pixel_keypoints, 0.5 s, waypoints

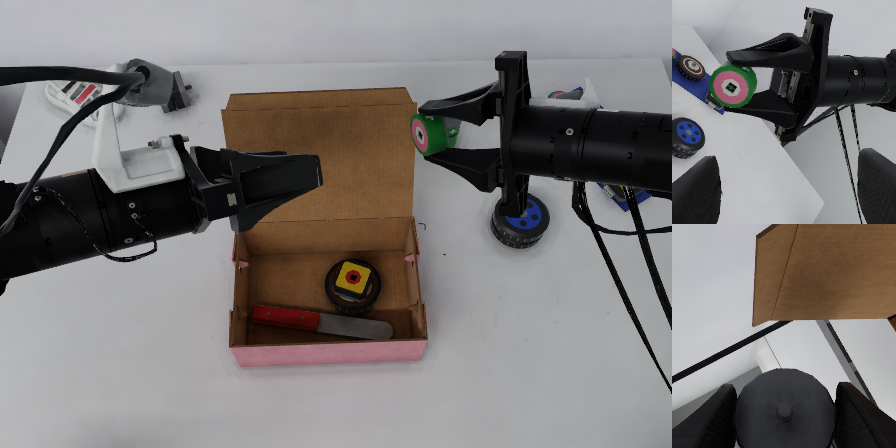R 93 -84 548, -82 -17 55, 16 85 50, 38. L -38 -39 449, 90 -24 37, 41 15 -90, 57. Camera 706, -2 -49 -87

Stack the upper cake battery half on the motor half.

R695439415555379436551414391 L285479500469429495433417504
